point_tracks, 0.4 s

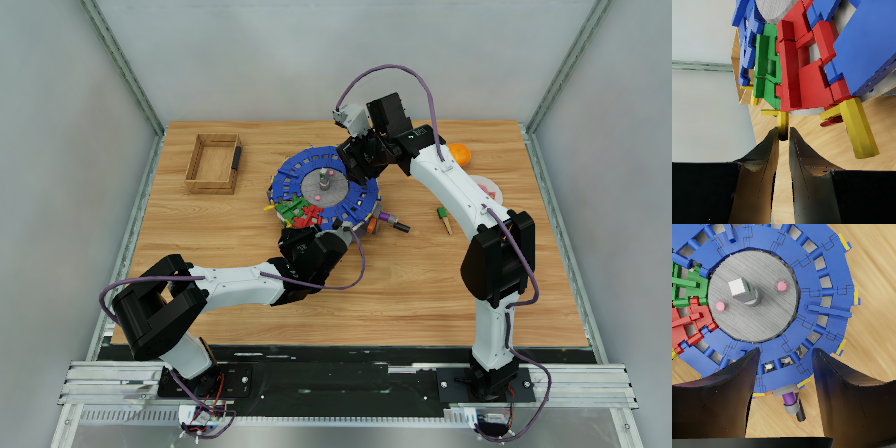R 48 -126 939, -52 -2 85, 64 -67 37, 50. L -113 19 952, -16 -60 79, 41 68 60, 9. Camera 941, -2 -50 -86
0: (389.1, 164.9, 0.837)
1: (347.1, 179.4, 0.926)
2: (365.5, 160.9, 0.952)
10: (292.1, 266.5, 0.858)
11: (291.2, 236.2, 0.961)
12: (285.2, 227.9, 0.943)

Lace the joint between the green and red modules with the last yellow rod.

0: (389.1, 165.0, 0.837)
1: (347.0, 179.5, 0.926)
2: (365.6, 161.0, 0.952)
10: (290.1, 263.0, 0.851)
11: (291.0, 234.3, 0.956)
12: (286.4, 228.4, 0.946)
